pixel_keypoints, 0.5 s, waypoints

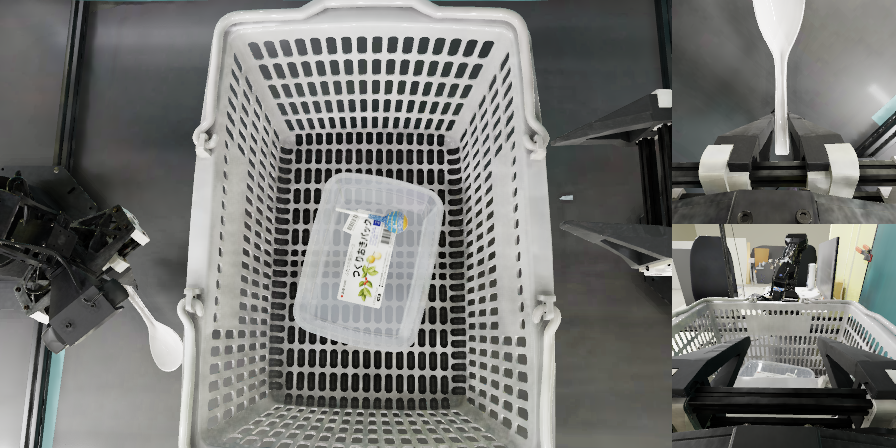R 205 -36 494, -100 -3 -3, 3 -98 22, 66. L -269 80 752, 26 41 88, -77 64 -7, 11. Camera 793, -5 -24 -97

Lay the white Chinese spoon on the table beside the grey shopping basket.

R869444500744510500738365500 L276554535315603537328589537
